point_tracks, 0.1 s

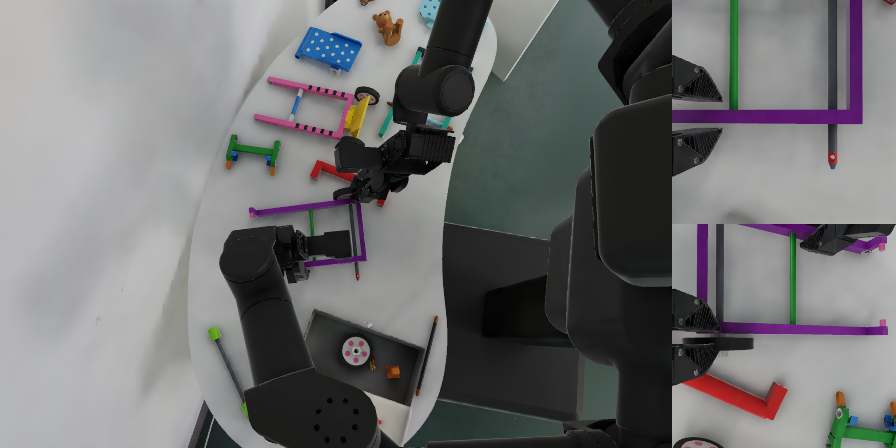R 43 -72 940, -40 25 88, -9 -97 24, 12. L -71 86 941, 14 22 96, 9 97 -23, 27. Camera 963, 0 -24 -97
0: (384.3, 169.3, 0.834)
1: (357.1, 197.1, 0.936)
2: (355.6, 182.7, 0.944)
10: (288.7, 255.9, 0.825)
11: (303.5, 275.5, 0.936)
12: (301.8, 253.5, 0.947)

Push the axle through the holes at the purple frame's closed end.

0: (384.3, 169.4, 0.834)
1: (356.8, 194.3, 0.937)
2: (355.9, 185.4, 0.942)
10: (287.6, 256.1, 0.819)
11: (302.7, 275.9, 0.929)
12: (301.0, 253.5, 0.941)
